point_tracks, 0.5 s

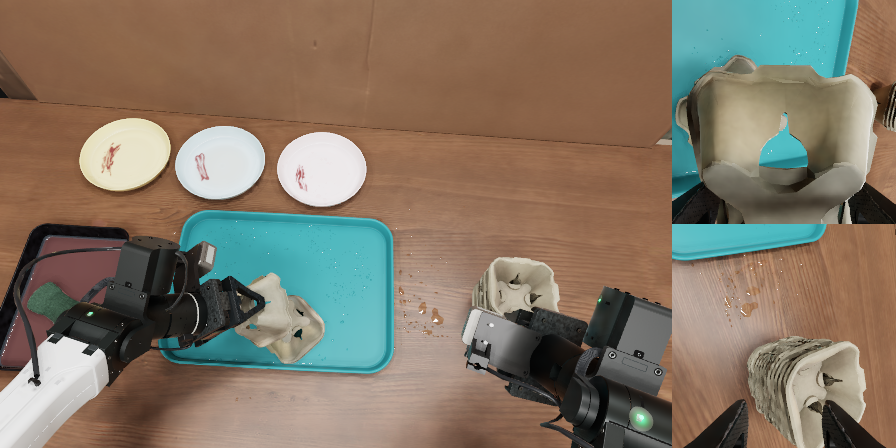R 222 139 624, -16 -12 98, 30 -95 -7, 37. L -136 129 726, 64 8 77, 72 -43 -55, 61. Camera 847, 2 -47 -88
0: (565.9, 371.1, 0.506)
1: (501.0, 352.5, 0.626)
2: (515.2, 311.3, 0.622)
10: (174.4, 315.1, 0.634)
11: (262.7, 300.7, 0.704)
12: (229.6, 318.8, 0.748)

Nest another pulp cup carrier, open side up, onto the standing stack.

0: (543.3, 398.3, 0.497)
1: (445.1, 368.6, 0.591)
2: (465.8, 325.9, 0.594)
10: (166.5, 334.5, 0.611)
11: (258.7, 309.4, 0.660)
12: (250.5, 320.4, 0.690)
